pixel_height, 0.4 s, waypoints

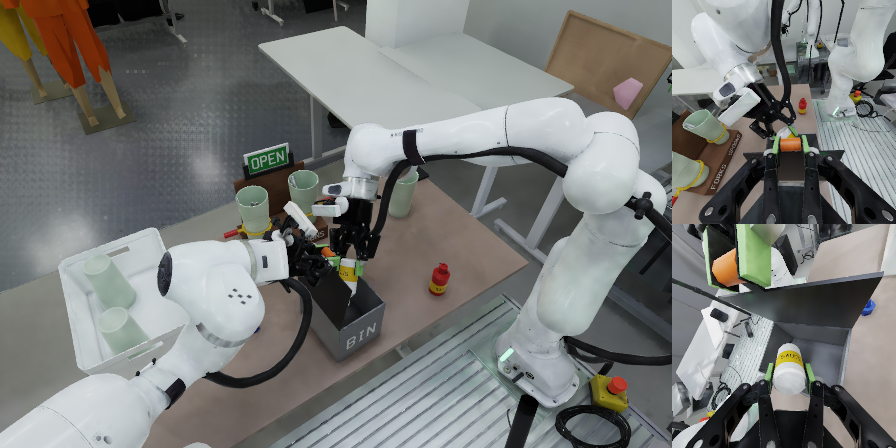R 39 787 612, -11 71 -70, -74 41 54, 46. L -11 671 558, 71 48 51, 58 0 -81, 31. Camera 982, 1 72 70, 100 -1 0

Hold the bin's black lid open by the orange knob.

R347272188501500500460 L328256311500501500469
